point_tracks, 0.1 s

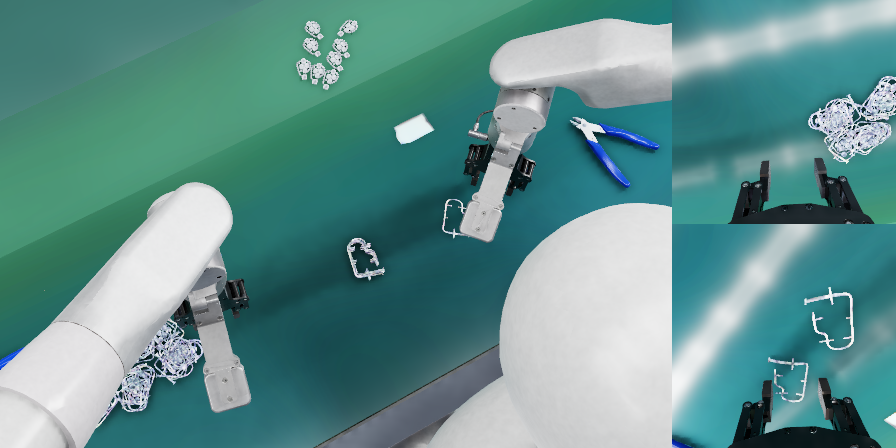R 216 -60 1304, 1 37 93, -95 -28 12, 42. L -148 110 1161, 0 37 93, -95 29 -12, 42. Camera 1221, 0 -37 -93
0: (508.1, 140.8, 1.193)
1: (516.1, 186.6, 1.301)
2: (471.9, 173.9, 1.308)
10: (202.0, 283.7, 1.050)
11: (189.8, 321.8, 1.158)
12: (239.1, 306.5, 1.165)

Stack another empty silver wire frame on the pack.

0: (512.4, 140.5, 1.195)
1: (518.9, 188.0, 1.302)
2: (475.7, 172.6, 1.311)
10: (202.1, 283.7, 1.050)
11: (189.5, 321.8, 1.158)
12: (239.5, 306.3, 1.165)
